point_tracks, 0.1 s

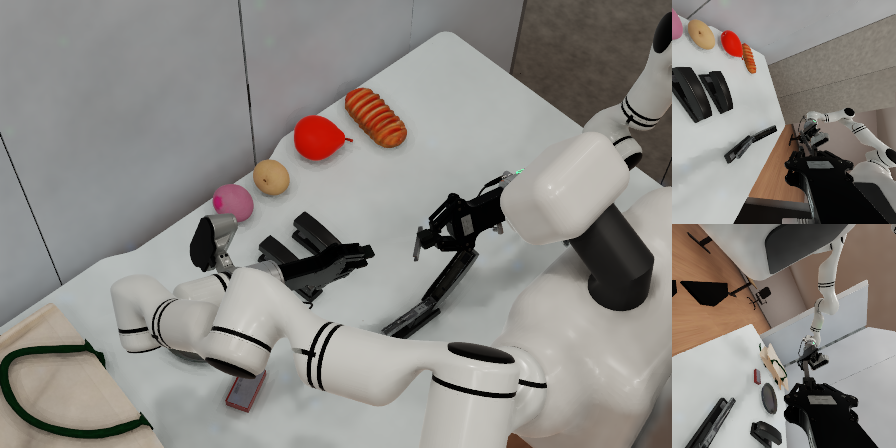R 126 21 1441, -89 40 -23, -24 -83 -51, 9. L 35 45 1406, 84 -21 51, 34 -52 -78, 20. Camera 1426, 0 -58 -82
0: (498.9, 205.1, 1.469)
1: (428.1, 247.4, 1.449)
2: (424.0, 230.4, 1.434)
10: (286.3, 277.9, 1.345)
11: (367.1, 249.8, 1.390)
12: (356.4, 264.3, 1.422)

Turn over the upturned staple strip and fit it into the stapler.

0: (499.0, 207.6, 1.470)
1: (427.3, 250.2, 1.460)
2: (422.8, 238.5, 1.451)
10: (290.2, 285.3, 1.361)
11: (370.8, 263.3, 1.409)
12: (357.3, 274.2, 1.442)
